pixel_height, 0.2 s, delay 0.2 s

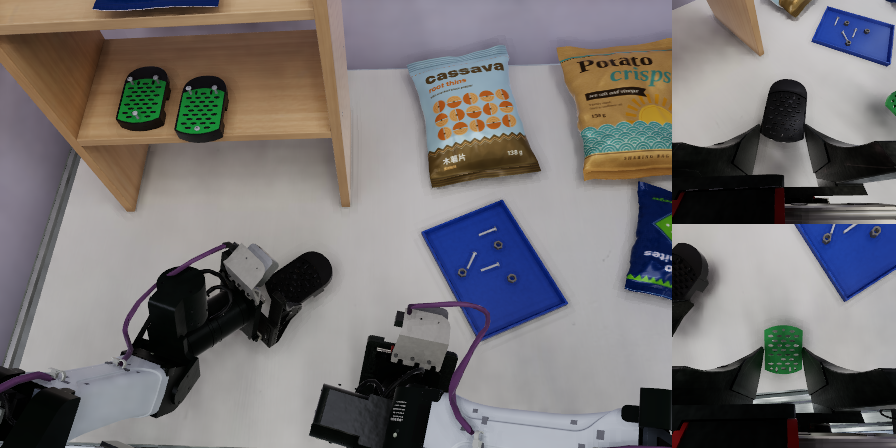R 27 796 173, 8 71 70, 97 10 -20, 60. L -149 805 306, 65 41 64, 71 -2 -71, 67. Camera 852, -7 88 46, 100 8 0

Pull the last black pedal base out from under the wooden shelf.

R401376056500500500459 L297295039503510500459
